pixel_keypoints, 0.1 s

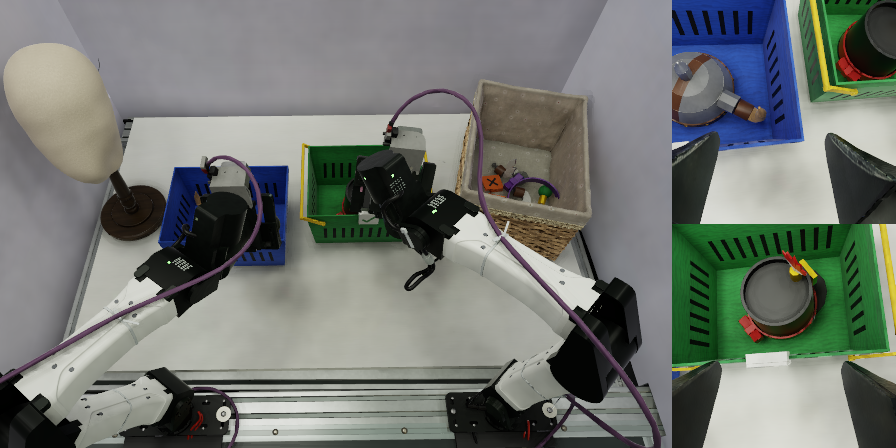R 92 -58 872, -2 -43 90, 99 9 6, 84. L -148 -4 863, 16 -50 85, 98 0 -19, 74. Camera 941, 0 -53 -85

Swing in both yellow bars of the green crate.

R581494499537443485586454504 L405523504456479502408485514
